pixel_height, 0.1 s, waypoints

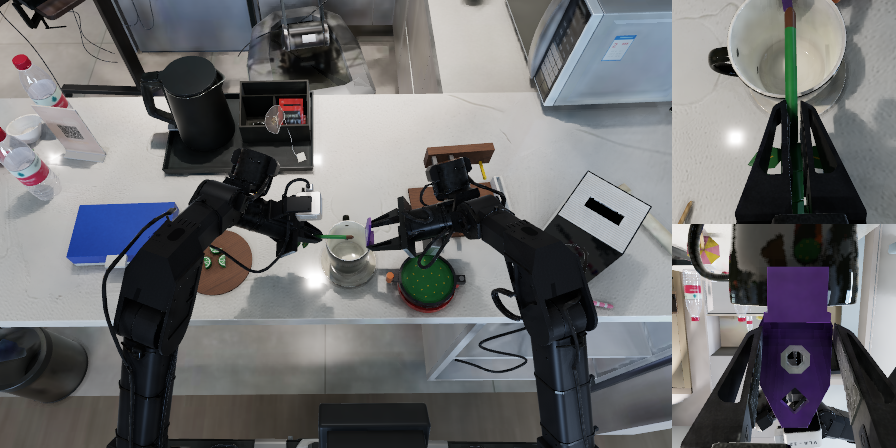R 69 797 412, -89 47 -1, 0 -1 -100, 42. L -39 785 406, 71 70 7, 1 9 -100, 7. Camera 918, 0 88 48, 100 0 0

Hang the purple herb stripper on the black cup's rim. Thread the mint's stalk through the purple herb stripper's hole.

R374235119501500500458 L316235133500500500499
